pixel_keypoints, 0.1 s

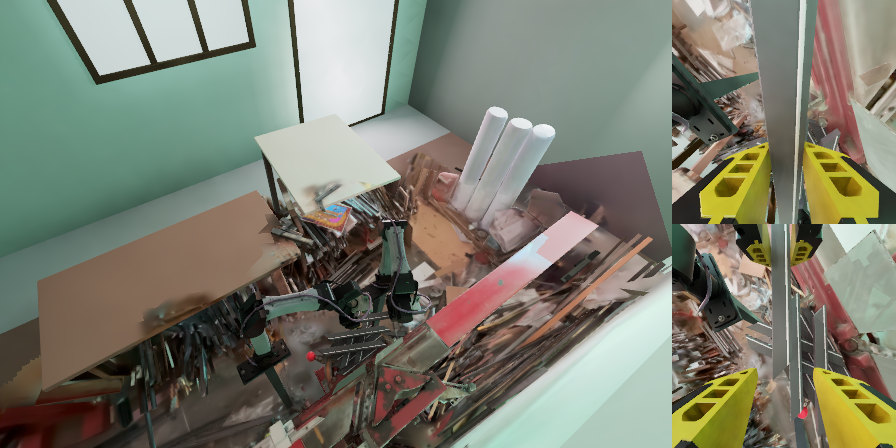R 77 362 1234, 48 51 71, 14 75 -64, 57. L 236 370 1286, 0 64 77, 15 76 -64, 27. Camera 1349, 0 -65 -76

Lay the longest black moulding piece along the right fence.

R505622501518625498521648504 L561614500557638507555631494
